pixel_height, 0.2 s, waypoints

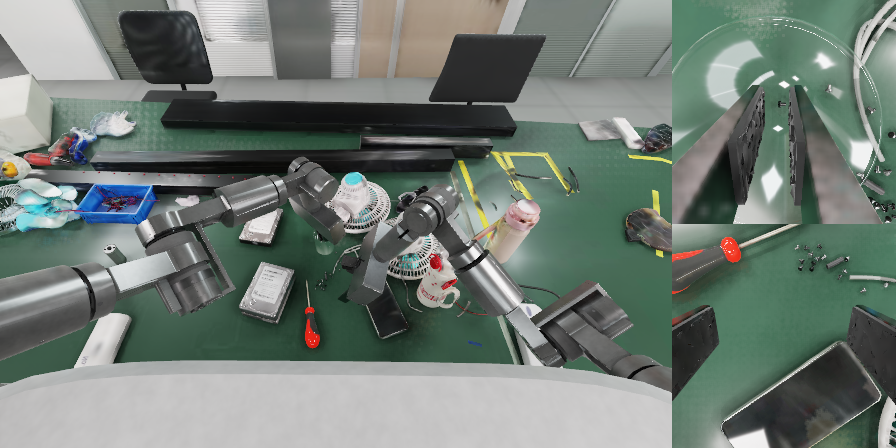R 39 711 388, -35 93 11, 28 -1 96, 74. L -25 773 576, 15 98 14, 70 0 -72, 12. Base. Head 0 52. Camera 821, 1 77 63, 100 -1 0

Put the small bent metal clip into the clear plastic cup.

R348284111500500500498 L324233079500500500501 E500500
